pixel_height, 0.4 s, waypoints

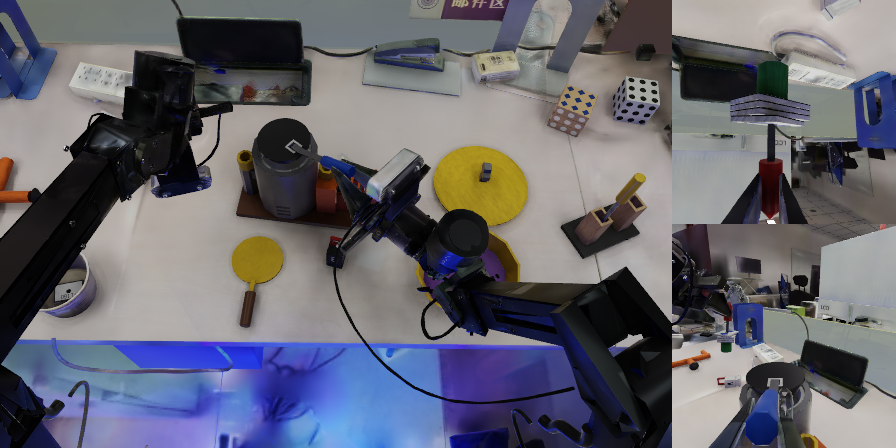R 16 641 426, -73 -13 67, 67 -1 74, 15. L -221 612 506, -20 63 75, -97 -1 -26, 15. Camera 840, 1 88 47, 100 -1 0

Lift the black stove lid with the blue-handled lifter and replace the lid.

R343168206502500502485 L167107228500500500485
